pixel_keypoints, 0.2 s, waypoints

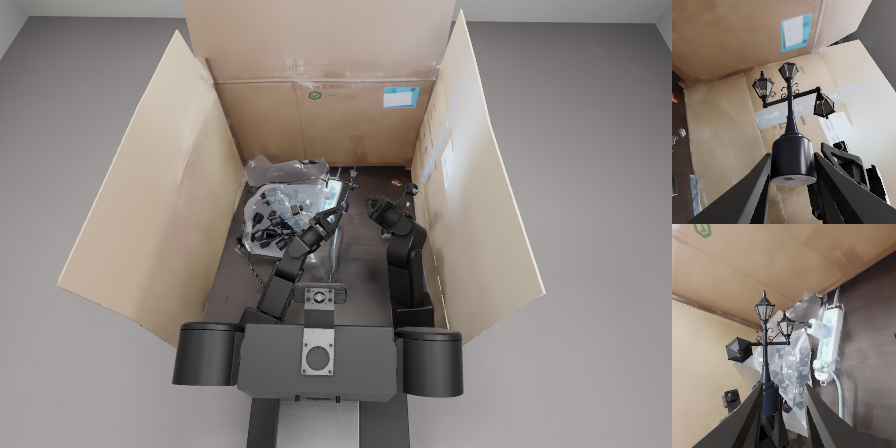R 98 -60 1119, -53 -48 70, 62 34 71, 31. L 11 -40 1150, 71 -70 11, -3 -18 -98, 32. Camera 1207, -1 -49 -87

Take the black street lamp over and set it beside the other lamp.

R562499500529462497541474503 L479521507509478520510480492
